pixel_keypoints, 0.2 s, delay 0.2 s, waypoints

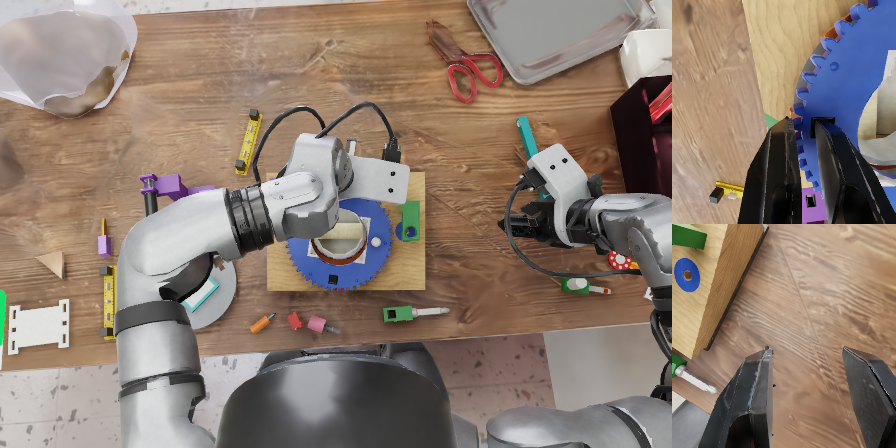R 244 -10 640, -38 -5 93, 84 -43 32, 37. L 13 -53 660, 18 5 98, -14 99 -3, 12. Camera 737, 0 -24 -97

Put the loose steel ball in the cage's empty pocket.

R797519499701496506740482499 L494419496510448498512426497
